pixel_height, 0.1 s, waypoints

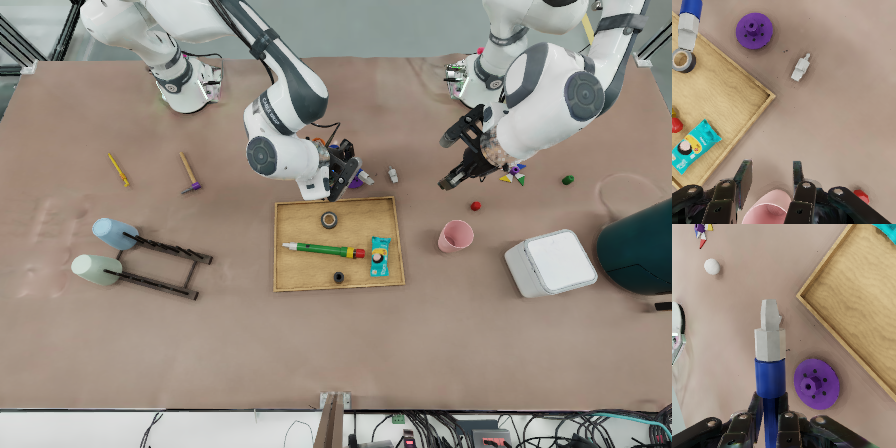R 22 769 454, 47 78 41, -50 62 -60, 14. L 267 704 370, -23 97 11, 73 9 68, 34. Camera 933, -2 94 34, 100 2 0

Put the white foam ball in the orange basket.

R349174144483483506486 L460181230495492497499
